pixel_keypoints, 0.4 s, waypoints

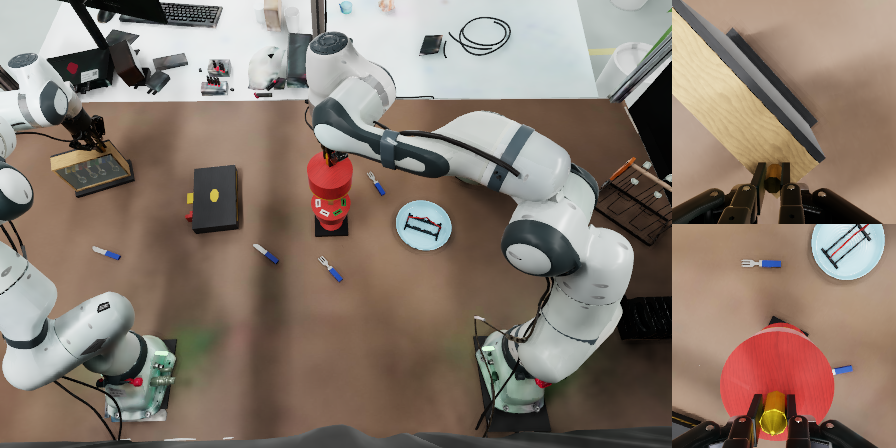R -16 -170 1010, 0 44 90, 50 78 -38, 23. L -767 -250 1271, 0 44 90, 36 -84 41, 16. Camera 1208, 0 -44 -90

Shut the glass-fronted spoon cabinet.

R493356500492398496496406504 L244346497271373501260394493
